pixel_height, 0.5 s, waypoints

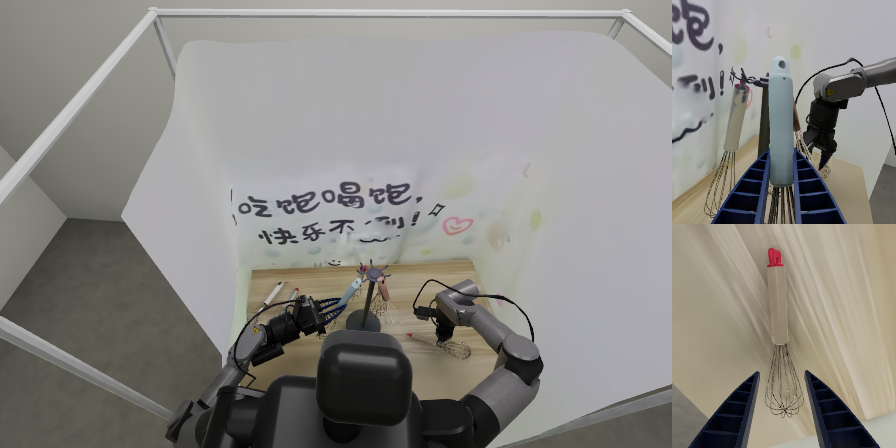R 416 1246 474, 7 100 -3, 37 0 93, 43. L 38 1008 478, 92 -12 38, 36 -17 -92, 19. Camera 1350, 2 78 62, 100 -2 0

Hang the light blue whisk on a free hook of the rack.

R442335103500500500501 L346303329501500499481
